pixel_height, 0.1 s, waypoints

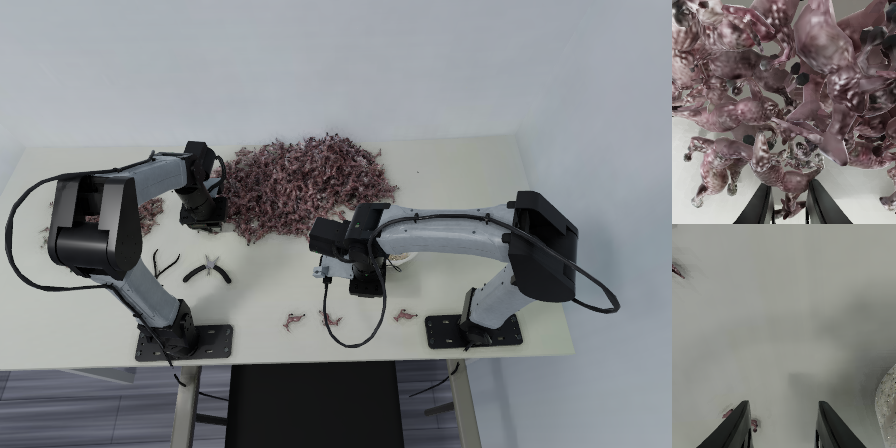R 60 767 271, 7 100 -2, 12 1 99, 33. L -311 824 441, 0 100 -1, 100 0 6, 18. Camera 837, -1 88 48, 100 1 0

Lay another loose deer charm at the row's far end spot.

R344245080500511497499 L214237060500522500497
